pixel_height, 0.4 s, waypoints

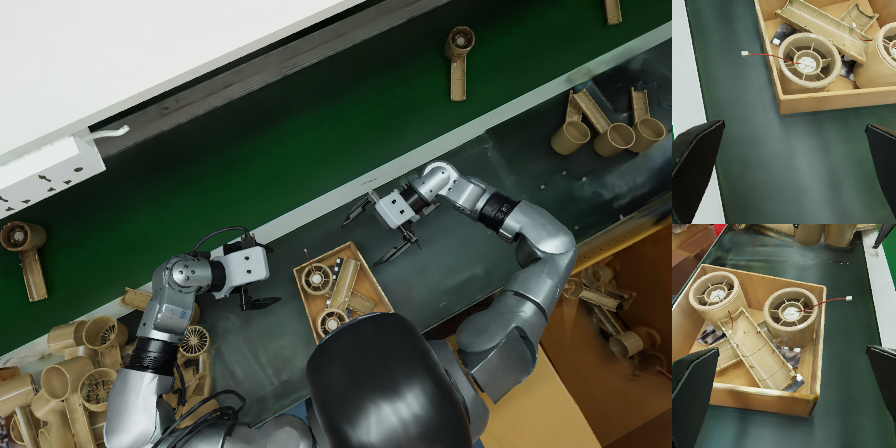R 52 700 140, -73 41 -55, -60 1 80, 81. L -106 703 83, 68 72 10, 18 -3 -98, 80. Camera 819, 1 97 24, 100 -1 0

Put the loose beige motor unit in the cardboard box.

R362243119500500500501 L262273122505505492502
